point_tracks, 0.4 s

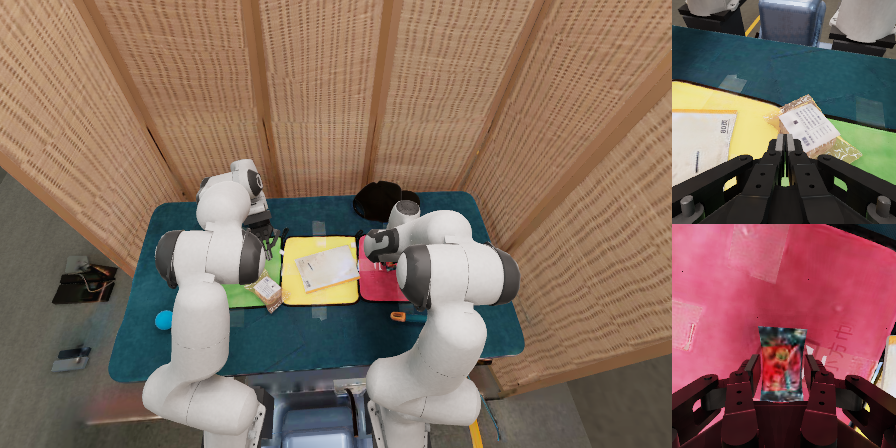R 202 135 1290, -3 56 82, -96 21 -18, 39. L -237 108 1206, 24 95 18, -94 27 -19, 1. Camera 1208, 2 -54 -84
0: (395.5, 243.6, 1.191)
1: (397.1, 258.4, 1.296)
2: (382.5, 262.0, 1.285)
10: (258.7, 222.0, 1.184)
11: (265.2, 255.7, 1.204)
12: (271.2, 253.9, 1.208)

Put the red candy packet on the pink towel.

0: (402.9, 247.6, 1.198)
1: (399.5, 262.4, 1.301)
2: (394.6, 263.7, 1.297)
10: (258.7, 222.0, 1.184)
11: (265.3, 255.7, 1.204)
12: (271.1, 254.0, 1.208)
